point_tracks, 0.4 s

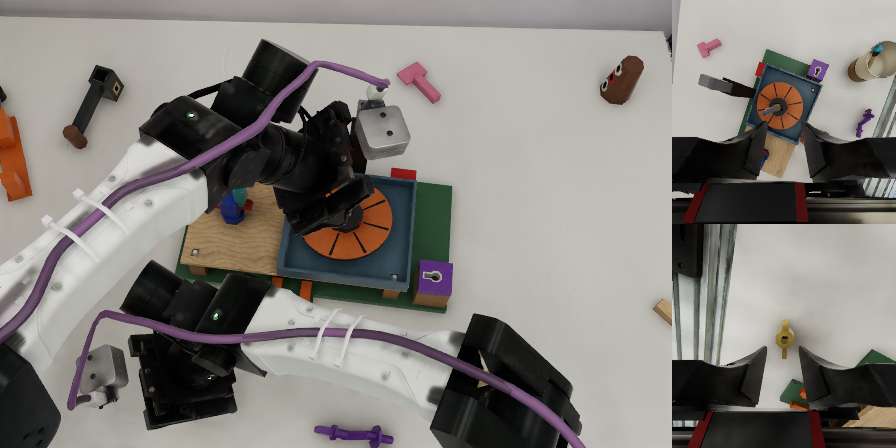R -169 198 821, -49 53 69, -32 -85 43, 52. L -2 -33 779, 63 13 77, 27 89 -37, 55. Camera 863, 4 -44 -90
0: (231.8, 349.5, 0.738)
1: (200.4, 420.3, 0.806)
2: (186.2, 362.5, 0.837)
10: (257.8, 175.7, 0.687)
11: (343.1, 224.7, 0.765)
12: (325.3, 166.5, 0.793)

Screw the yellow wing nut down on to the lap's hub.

0: (220.6, 356.5, 0.747)
1: (188.2, 423.2, 0.816)
2: (175.2, 366.9, 0.845)
10: (257.9, 175.7, 0.687)
11: (343.1, 224.4, 0.766)
12: (325.3, 166.7, 0.793)
